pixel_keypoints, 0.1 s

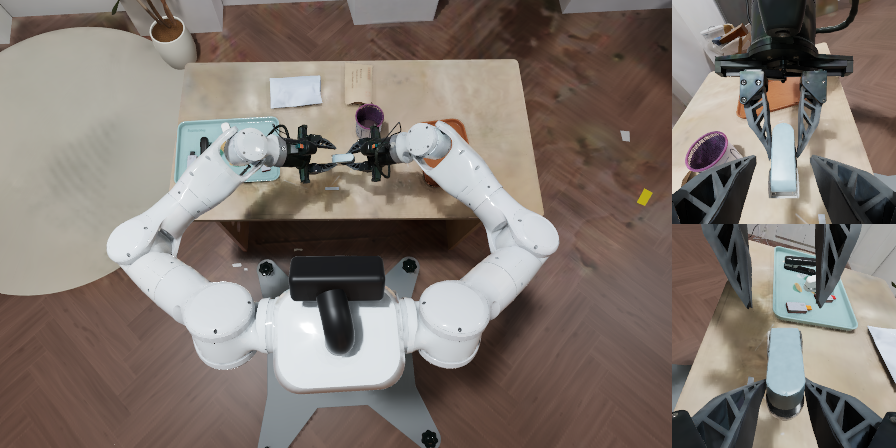R 44 -183 1123, -74 5 67, -3 -100 4, 27. L -11 -182 1072, 82 -1 57, 4 100 -4, 40. Camera 1189, -1 -30 -95

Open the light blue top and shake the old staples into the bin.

R550393500516413500515395500 L465395517503420516502383516
